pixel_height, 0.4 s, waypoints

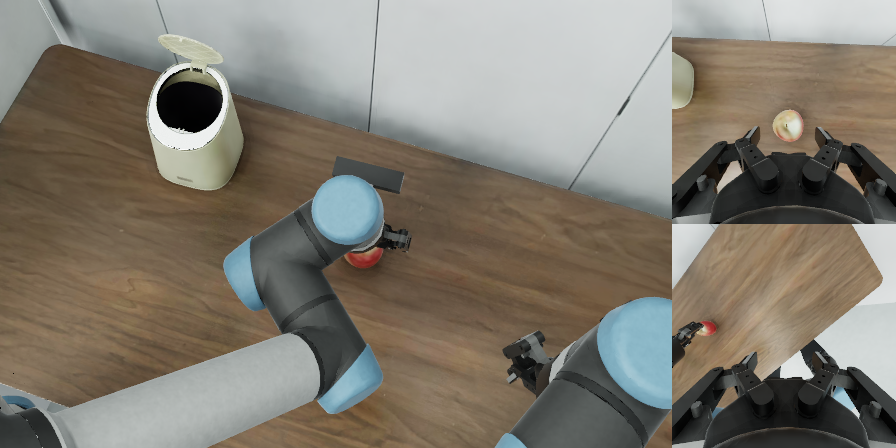R 217 779 124, -2 100 1, 49 1 -87, 85. L 38 995 421, 9 95 30, 96 0 -27, 85. Camera 1094, 0 92 40, 100 0 0

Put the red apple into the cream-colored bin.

L364246032500500500501
